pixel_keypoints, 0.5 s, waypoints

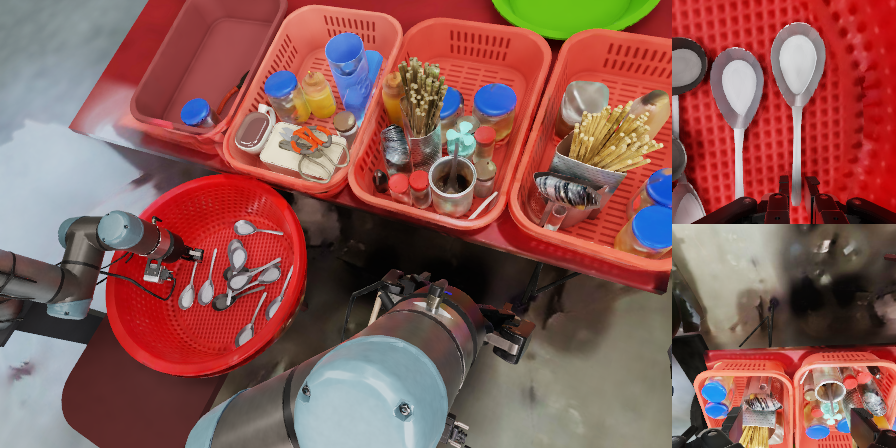R 144 81 532, 42 -8 90, -87 -32 37, 88. L -371 89 1251, 24 26 94, -96 -11 27, 16. Camera 973, -22 -37 -90

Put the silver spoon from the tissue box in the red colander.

L328530477347544480363546478
